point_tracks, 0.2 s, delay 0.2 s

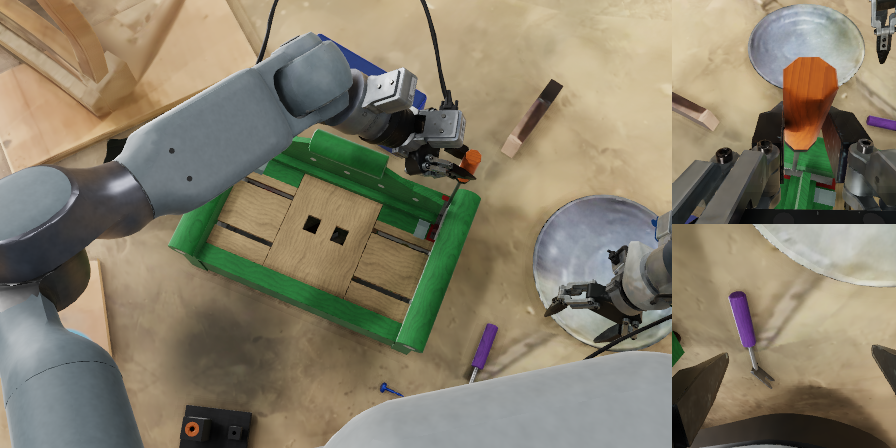R 372 164 1094, -33 46 82, 89 45 11, 92. L 190 -78 975, 75 31 59, -18 95 -27, 22. Camera 1221, 0 -27 -96
0: (621.8, 299.4, 0.996)
1: (540.6, 312.0, 1.088)
2: (600.7, 342.8, 1.100)
10: (412.7, 136.7, 0.904)
11: (469.1, 182.9, 0.969)
12: (472.8, 155.4, 0.980)

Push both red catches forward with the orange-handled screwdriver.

0: (621.7, 299.2, 0.996)
1: (540.5, 311.8, 1.088)
2: (600.7, 342.6, 1.100)
10: (411.1, 141.2, 0.921)
11: (467.2, 181.7, 0.988)
12: (469.7, 163.4, 0.995)
